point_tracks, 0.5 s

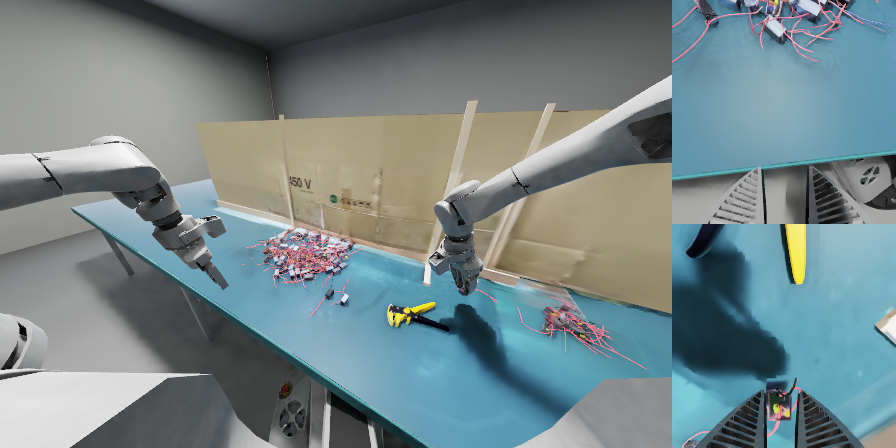R 443 221 649, 40 78 48, -22 -43 88, 26. L -369 184 598, 13 79 59, 81 26 -52, 37. Base. Camera 573, 0 -89 -45
0: (461.4, 264.6, 0.591)
1: (469.9, 293.1, 0.629)
2: (459.0, 283.4, 0.669)
10: (198.9, 255.8, 0.527)
11: (224.6, 285.8, 0.584)
12: (215.7, 278.3, 0.613)
base: (0.000, 0.000, 0.000)

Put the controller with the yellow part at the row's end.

0: (425.3, 268.7, 0.567)
1: (429.5, 290.2, 0.634)
2: (424.0, 286.7, 0.649)
10: (199.0, 255.8, 0.528)
11: (224.6, 285.8, 0.584)
12: (215.8, 278.3, 0.614)
